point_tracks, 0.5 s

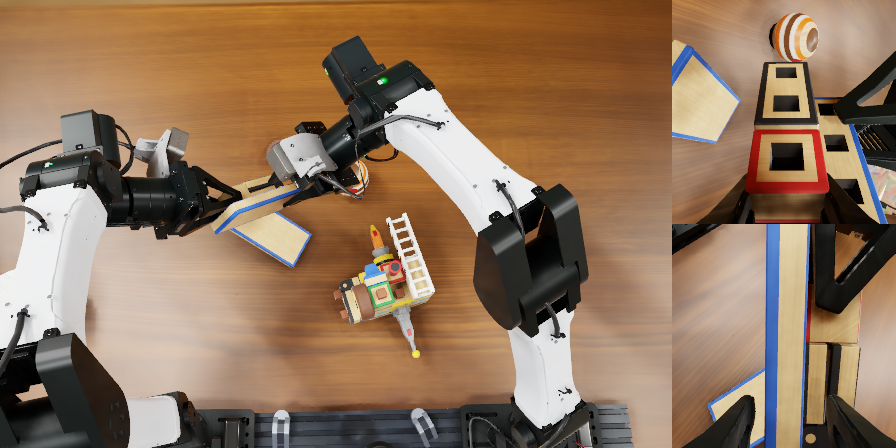R -72 -48 791, -75 50 43, -52 -85 10, 37. L -148 -30 778, 75 -2 66, 59 -44 -68, 31. Camera 903, 0 -31 -95
0: (349.9, 140.8, 0.740)
1: (294.8, 207.2, 0.789)
2: (273.9, 172.4, 0.794)
10: (141.9, 201.8, 0.699)
11: (236.3, 193.6, 0.761)
12: (219.1, 210.8, 0.796)

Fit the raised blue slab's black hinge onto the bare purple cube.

0: (391.8, 114.0, 0.716)
1: (328.0, 182.0, 0.763)
2: (308.2, 140.2, 0.773)
10: (141.9, 201.8, 0.699)
11: (234.4, 195.5, 0.765)
12: (220.8, 209.1, 0.792)
